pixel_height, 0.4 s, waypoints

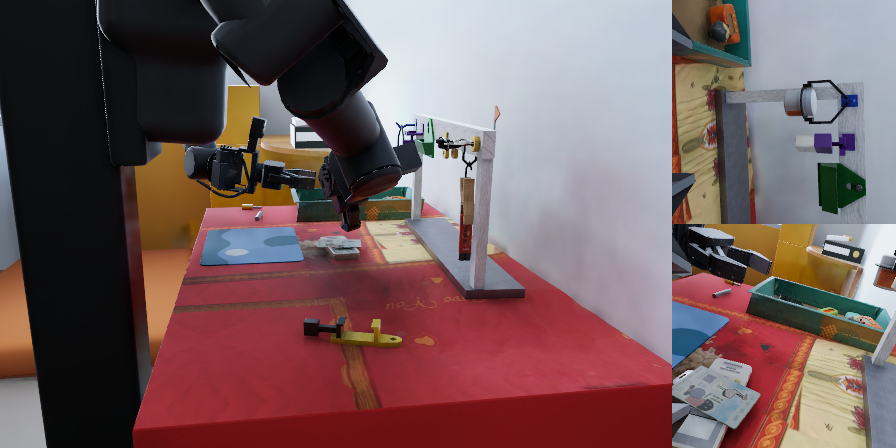R 5 220 1058, -12 47 88, 35 85 -40, 90. L -48 216 1286, 99 14 3, 3 0 -100, 87. Camera 334, 0 24 97, 100 0 0

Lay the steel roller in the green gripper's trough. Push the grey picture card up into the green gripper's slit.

R338202112484506501499 L298186100500501510499
